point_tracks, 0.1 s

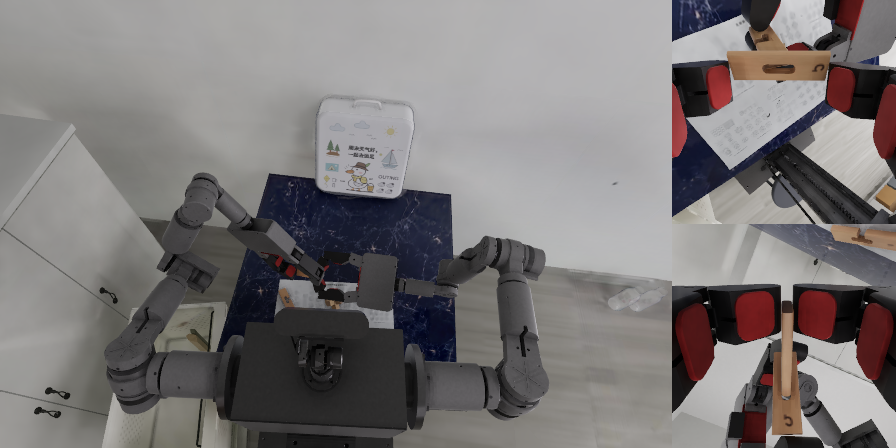R -83 165 1315, -96 -10 27, -14 98 -14, 1. L -94 167 1215, 50 58 64, 74 10 -67, 70. Camera 1333, 1 -54 -84
0: (345.6, 277.0, 1.283)
1: (312.2, 269.2, 1.317)
2: (311.3, 275.5, 1.314)
10: (283.8, 256.7, 1.138)
11: (316.1, 279.6, 1.185)
12: (296.7, 274.2, 1.245)

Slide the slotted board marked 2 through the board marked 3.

0: (345.6, 277.0, 1.283)
1: (312.1, 269.5, 1.316)
2: (311.3, 275.3, 1.313)
10: (287.4, 256.9, 1.132)
11: (316.3, 279.4, 1.192)
12: (297.8, 274.3, 1.239)
